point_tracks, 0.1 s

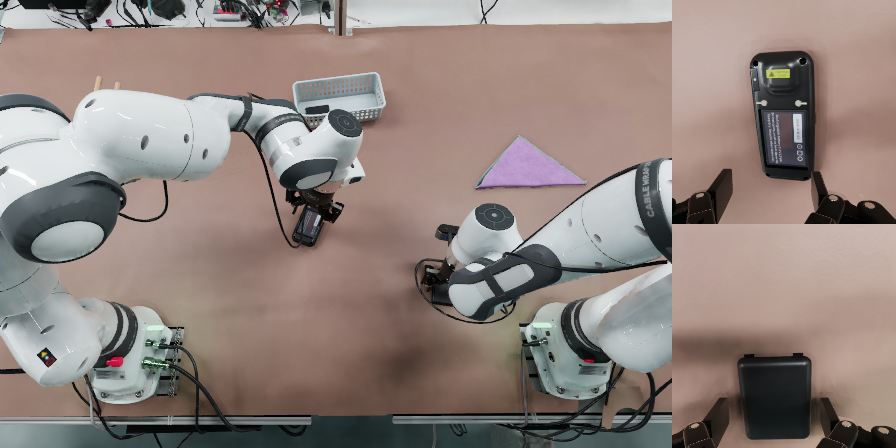R 279 173 1032, -3 54 84, 99 14 -6, 76. L -71 -18 1022, -24 49 84, 90 43 2, 66. Camera 1036, 0 -35 -94
0: (457.3, 270.3, 0.932)
1: (425.5, 288.2, 1.035)
2: (463.1, 293.9, 1.030)
10: (317.9, 190.9, 0.921)
11: (323.5, 224.2, 1.023)
12: (292.8, 209.8, 1.021)

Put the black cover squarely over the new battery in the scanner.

0: (458.5, 270.1, 0.930)
1: (426.4, 287.8, 1.034)
2: (464.1, 293.4, 1.028)
10: (318.1, 190.8, 0.921)
11: (323.8, 224.0, 1.023)
12: (293.2, 209.6, 1.022)
